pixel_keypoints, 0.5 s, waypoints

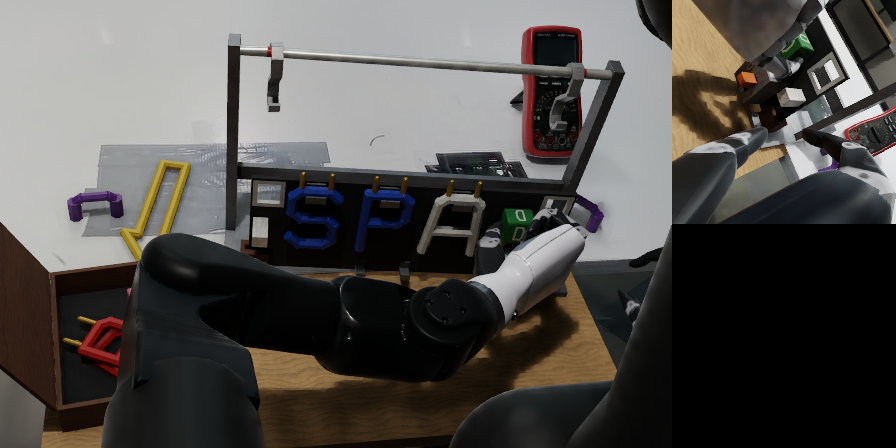R 303 57 851, -68 -26 68, 38 -92 2, 25, tips -6 88 168, -6 138 177, -16 96 119, -34 97 119, -51 98 109. L 197 4 896, -5 -59 81, 100 4 9, 31, tips -14 92 170, -15 148 177, 1 103 122, 22 107 121, 38 110 118. Camera 719, 10 -71 -70

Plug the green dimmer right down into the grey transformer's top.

R885641500781615500799549500t500500500i500500500 L703629513685520510667520513t500500500
